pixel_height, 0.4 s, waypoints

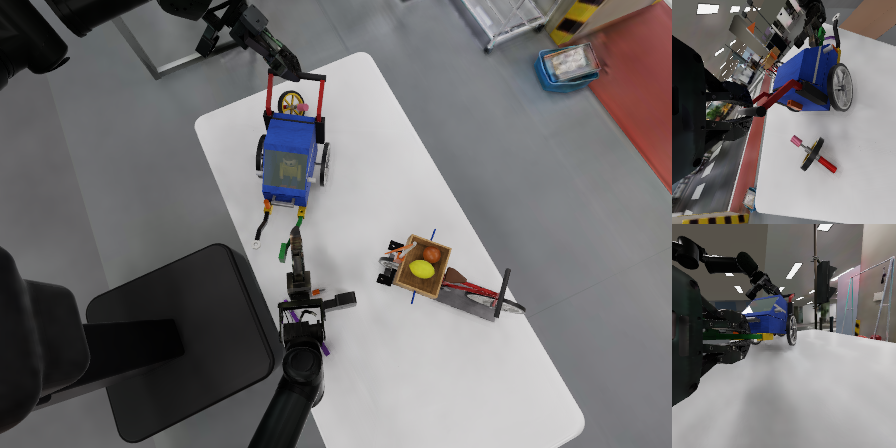R -104 823 188, -12 21 97, -3 98 -21, 10. L -93 682 535, 70 59 -41, 12 47 88, 16. Camera 899, 0 97 24, 100 0 0

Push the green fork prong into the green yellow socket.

R296231076500500500514 L298077216500500500484
